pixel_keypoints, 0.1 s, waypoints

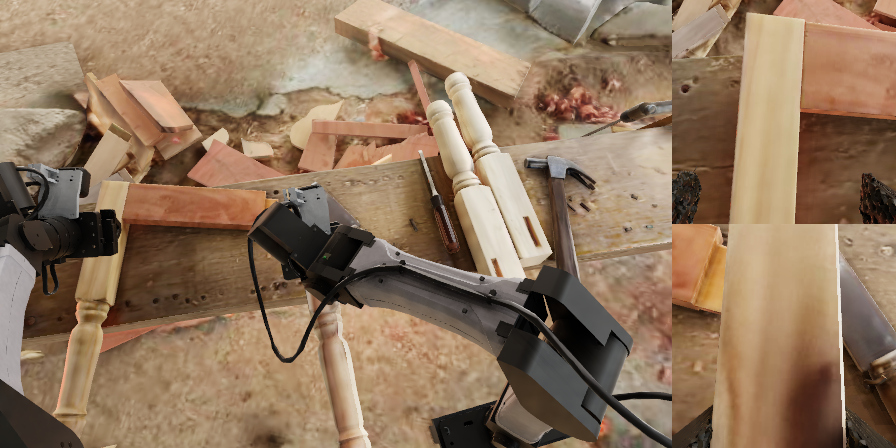R -43 28 769, -14 -16 98, 97 -20 11, 47. L -391 8 747, -5 -11 99, 100 -3 4, 81. Camera 799, 0 -42 -91

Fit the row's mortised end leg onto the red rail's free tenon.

R479542486469510490483506482 L221532521288530522227527515
